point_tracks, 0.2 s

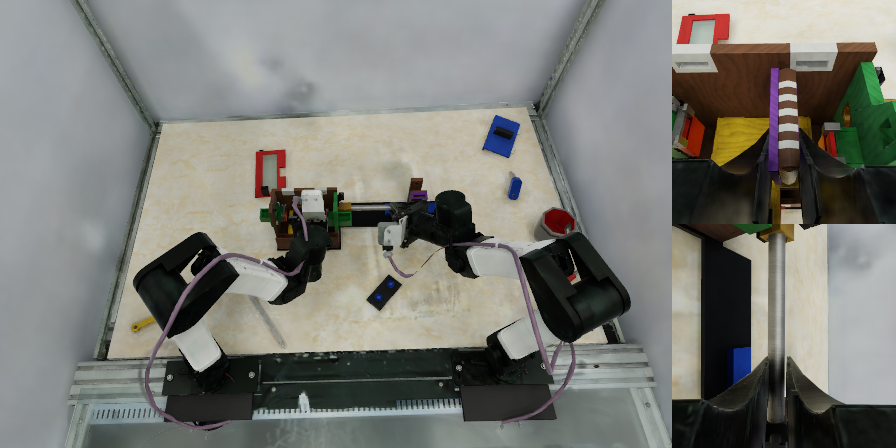R 132 -34 1008, -75 -28 60, -2 -90 -44, 13. L -52 -21 1012, 2 -75 66, 100 -1 -5, 16. Camera 963, -4 -51 -86
0: (438.2, 223.5, 0.936)
1: (392.2, 215.7, 1.015)
2: (392.7, 202.9, 1.001)
10: (311.0, 255.7, 0.933)
11: (321.7, 214.8, 1.011)
12: (306.4, 215.0, 1.013)

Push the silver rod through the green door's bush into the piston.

0: (438.2, 223.5, 0.936)
1: (392.3, 213.3, 1.012)
2: (392.6, 205.4, 1.004)
10: (311.3, 256.7, 0.939)
11: (318.6, 216.0, 1.018)
12: (310.2, 216.1, 1.019)
